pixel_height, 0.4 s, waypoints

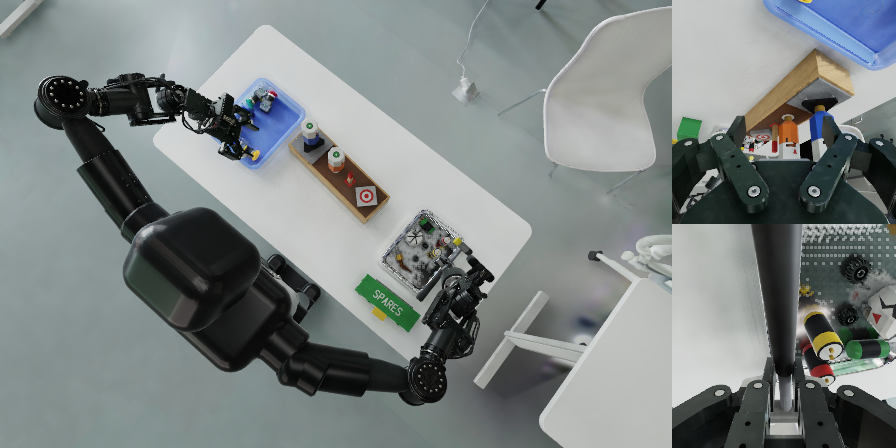R 352 1241 99, 16 89 43, -72 -19 67, 15. L -235 1109 439, 57 81 -9, 17 0 99, 78. Camera 1316, 0 98 18, 100 0 0

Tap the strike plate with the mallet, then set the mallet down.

R460270059486495491485 L254143207500500500501
